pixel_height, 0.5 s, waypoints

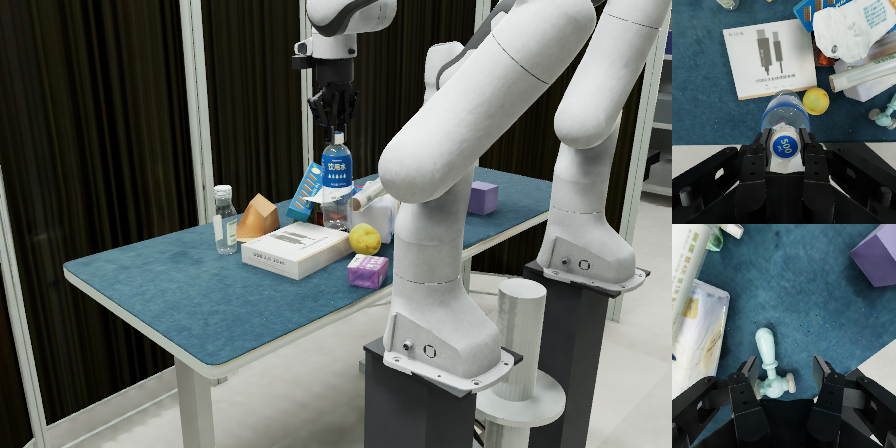R 259 436 1543, 1 100 -1, 100 -1 6, 54. L -1 268 1302, 1 100 2, 71 -2 71, 27. Camera 564, 0 34 94, 100 0 0

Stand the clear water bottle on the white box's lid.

R433197094501477501496 L302139287498501501473
